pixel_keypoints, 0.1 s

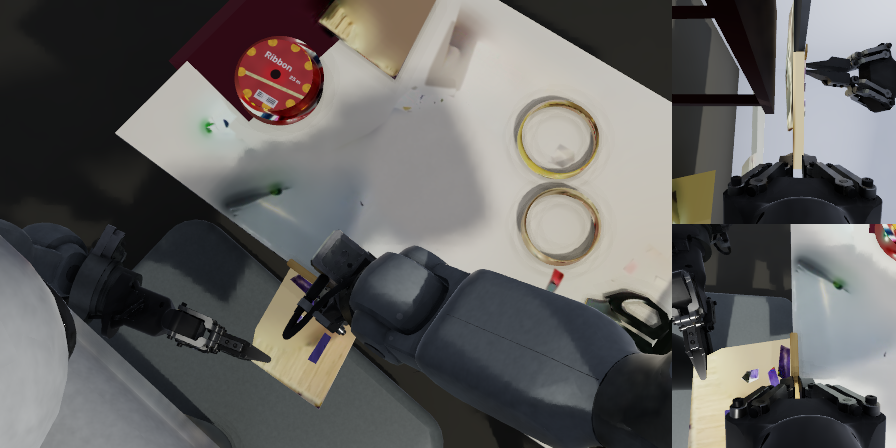R -10 75 1215, -25 2 97, 59 -79 17, 8. L -85 155 1213, 93 36 -9, 0 -23 -97, 11. Camera 1210, 0 -23 -97

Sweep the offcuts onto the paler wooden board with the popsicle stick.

R512617496481622497492601496 L334643500427698504429701496
